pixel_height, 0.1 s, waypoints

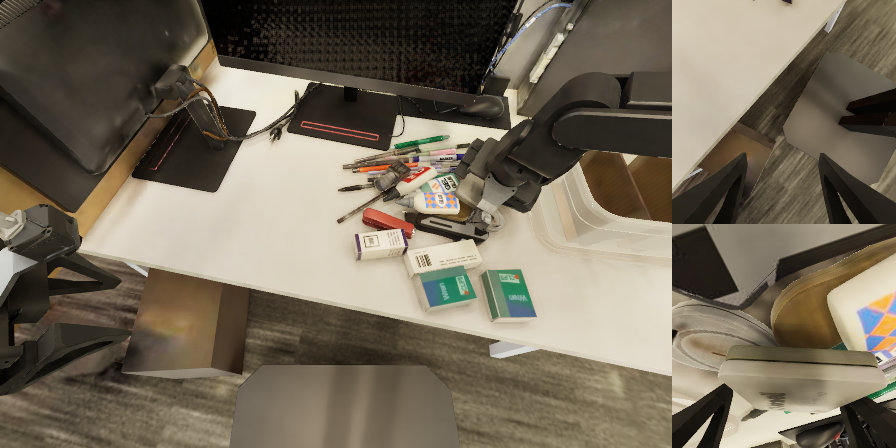R 267 434 330, 4 94 34, -84 -15 52, 82. L -217 291 74, 43 87 24, 49 0 -87, 56. Base. Camera 461, 0 87 50, 100 0 0

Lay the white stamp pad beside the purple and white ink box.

R482186027500500500461 L110309170499500499501 B500500500
